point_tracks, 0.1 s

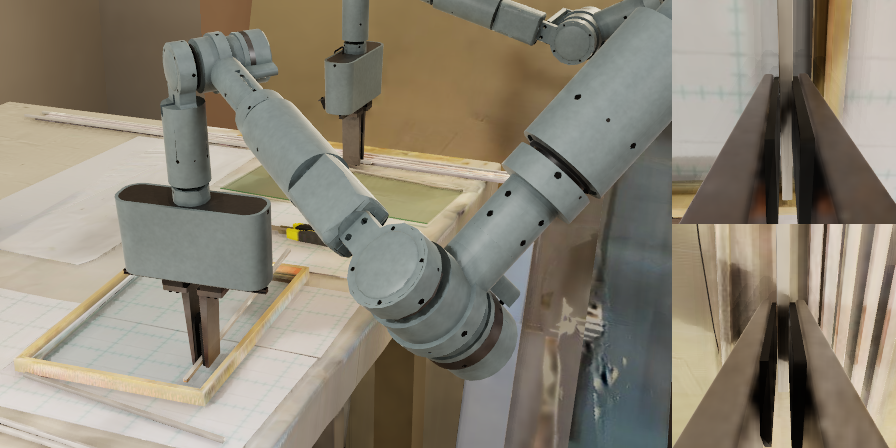R 28 -113 1721, -1 92 39, 40 -36 85, 5. L -137 131 1099, 2 90 44, 95 12 -29, 4. Camera 573, 0 -92 -38
0: (354.4, 84.6, 1.674)
1: (350.4, 157.8, 1.711)
2: (356.1, 153.3, 1.732)
10: (196.3, 247.5, 1.046)
11: (216.3, 350.7, 1.095)
12: (195.1, 347.2, 1.102)

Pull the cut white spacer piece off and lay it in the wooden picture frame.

0: (353.8, 83.7, 1.673)
1: (350.0, 156.6, 1.711)
2: (354.7, 153.1, 1.728)
10: (196.2, 249.3, 1.044)
11: (213.5, 352.1, 1.094)
12: (196.1, 349.1, 1.100)
